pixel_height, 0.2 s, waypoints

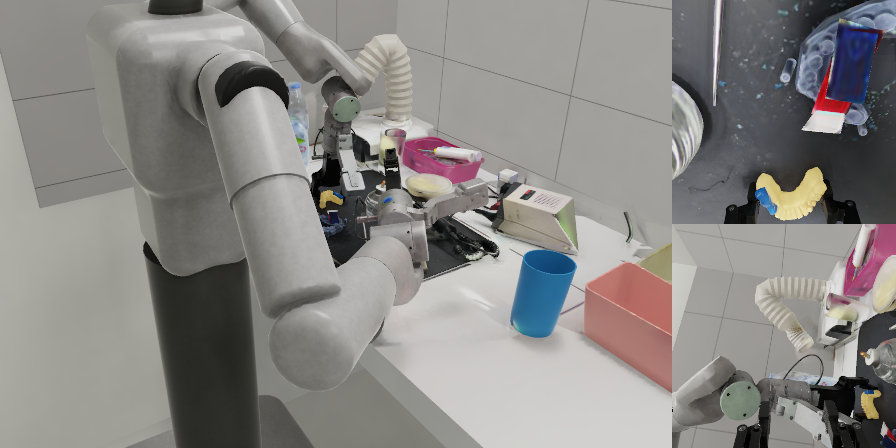R 104 444 1032, 5 -4 100, 17 98 3, 45. L -11 613 1263, -8 96 25, -95 0 -30, 52. Camera 638, 0 48 88, 100 0 0

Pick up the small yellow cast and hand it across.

R393168193500500500501 L330196025500500500460
